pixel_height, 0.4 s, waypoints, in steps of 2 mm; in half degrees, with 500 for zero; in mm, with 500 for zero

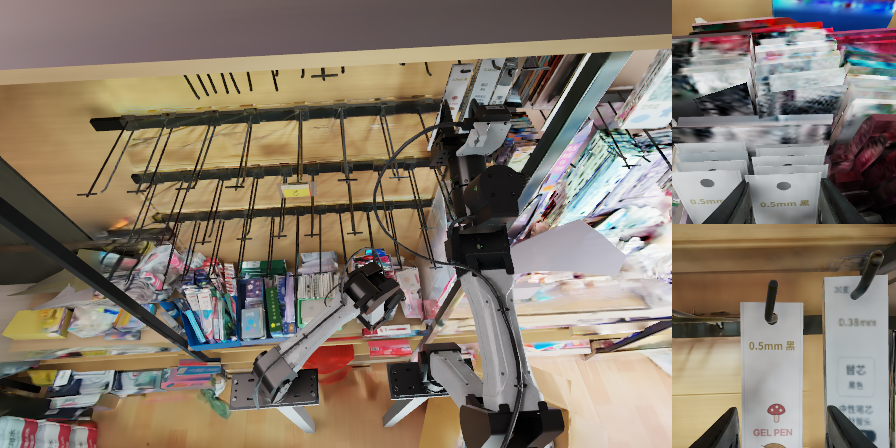R 198 382 493, -4 -37 93, 100 1 5, 45. L 101 1175 540, -7 54 84, 100 0 9, 33. Camera 1420, -2 83 56, 100 2 0

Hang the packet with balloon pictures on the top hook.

R462129514501498500503 L372285130500500500495
